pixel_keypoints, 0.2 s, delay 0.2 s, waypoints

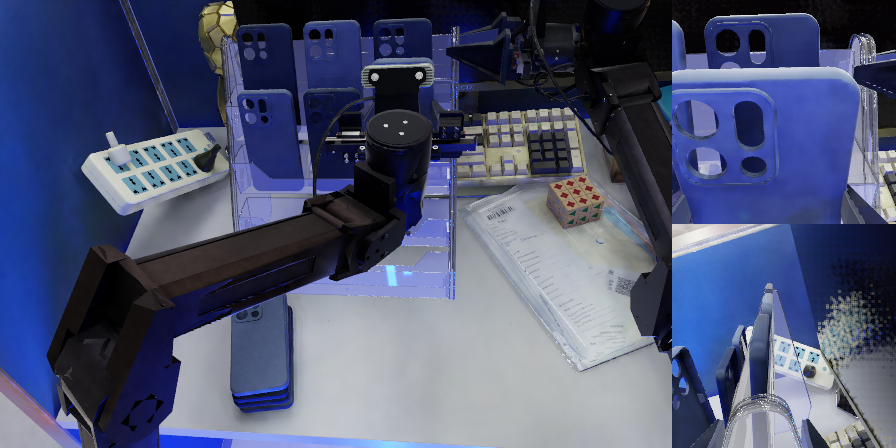R 151 -222 796, -99 -6 16, 17 -52 84, 41. L 82 -140 773, 13 -68 73, 99 1 -16, 71. Camera 766, -12 -66 -74

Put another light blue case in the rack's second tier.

R718241500619246508620230492 L560437527597355532535357529
